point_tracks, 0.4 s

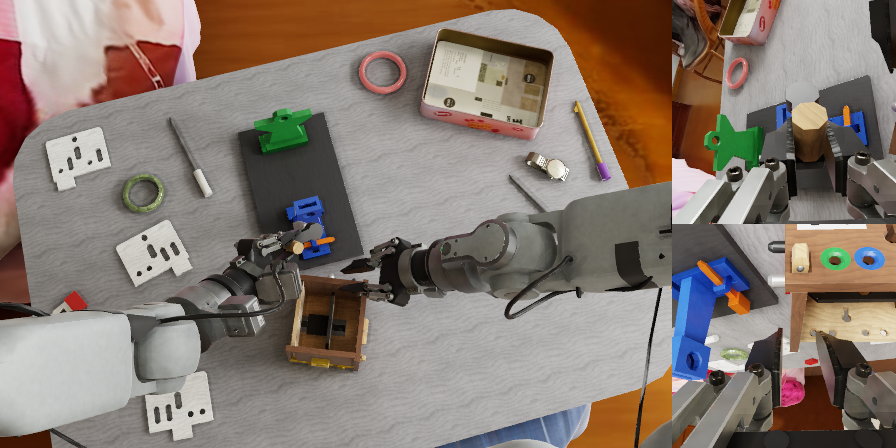R 14 81 1147, -70 15 69, -11 94 -32, 25. L -55 22 1101, 46 -39 80, 24 92 32, 16. Camera 1254, 0 -33 -95
0: (408.9, 270.4, 1.064)
1: (347.4, 264.9, 1.155)
2: (344.0, 294.7, 1.140)
10: (249.5, 278.0, 1.005)
11: (299.7, 251.1, 1.106)
12: (293.2, 227.6, 1.095)

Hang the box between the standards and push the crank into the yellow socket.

0: (409.1, 270.4, 1.064)
1: (347.5, 264.9, 1.155)
2: (344.1, 294.8, 1.140)
10: (236.3, 272.8, 0.994)
11: (280.0, 248.9, 1.101)
12: (280.5, 235.6, 1.094)
